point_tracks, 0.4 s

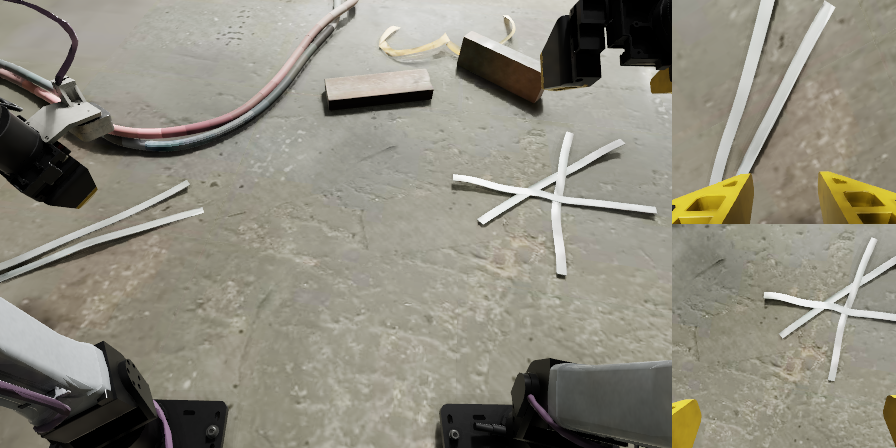R 261 -137 395, -2 13 99, 100 2 2, 94. L -344 -47 550, 16 40 90, 80 48 -36, 33. Camera 564, -1 -57 -82
0: (732.9, -4.7, 0.276)
1: (551.3, 78.8, 0.394)
2: (670.4, 81.7, 0.396)
10: (-5.8, 134.1, 0.442)
11: (87.6, 197.6, 0.540)
12: (64.3, 179.5, 0.559)

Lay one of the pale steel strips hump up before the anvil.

10: (7.2, 184.9, 0.526)
11: (87.3, 238.2, 0.614)
12: (84.0, 212.5, 0.641)
